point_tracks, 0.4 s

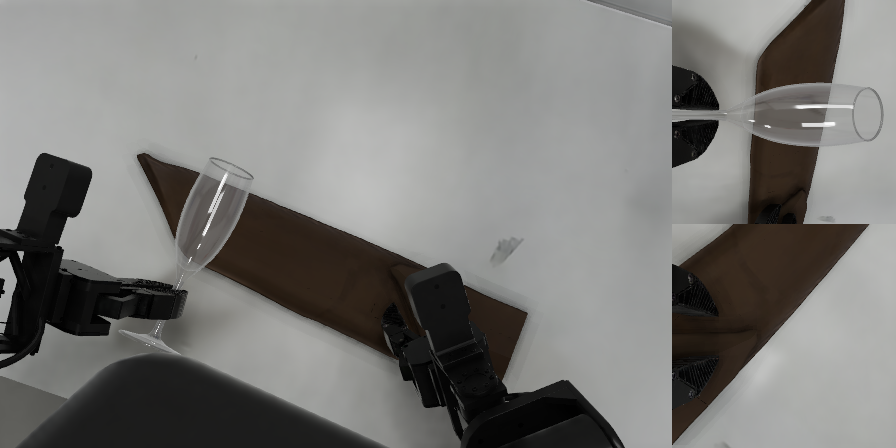R 91 100 932, -18 -31 93, 94 -34 6, 35. L -180 82 872, 54 11 83, 80 24 -55, 8. Camera 966, 0 -18 -98
0: (445.0, 358.2, 0.820)
1: (391.9, 318.1, 0.930)
2: (435.5, 301.7, 0.933)
10: (82.5, 296.1, 0.772)
11: (180.2, 303.3, 0.864)
12: (162.6, 295.7, 0.879)

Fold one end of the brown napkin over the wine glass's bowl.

0: (444.4, 358.5, 0.822)
1: (405.3, 313.9, 0.934)
2: (421.2, 307.8, 0.935)
10: (82.2, 295.9, 0.772)
11: (177.5, 302.1, 0.866)
12: (165.0, 296.7, 0.877)
